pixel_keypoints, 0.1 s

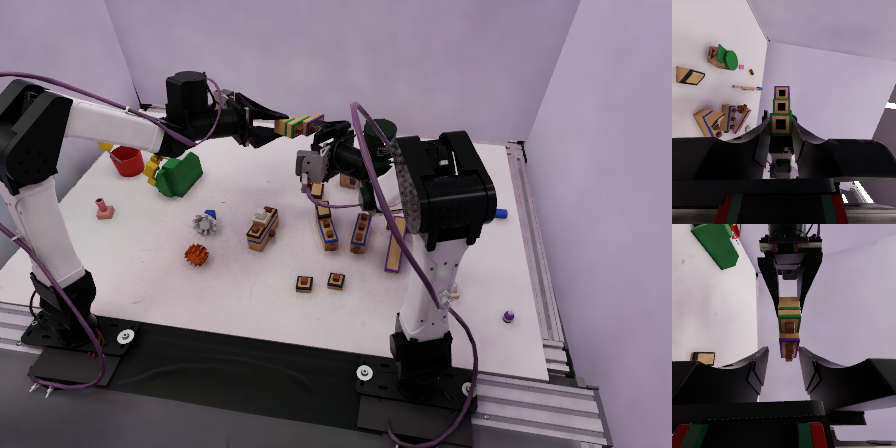R -44 -180 903, -81 -42 41, 12 -81 -58, 49. L -115 -210 911, 83 -23 50, 12 -81 -58, 31. Camera 727, 0 -70 -71

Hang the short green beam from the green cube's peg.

R541409476488399475495352478 L391361499446338501445365494
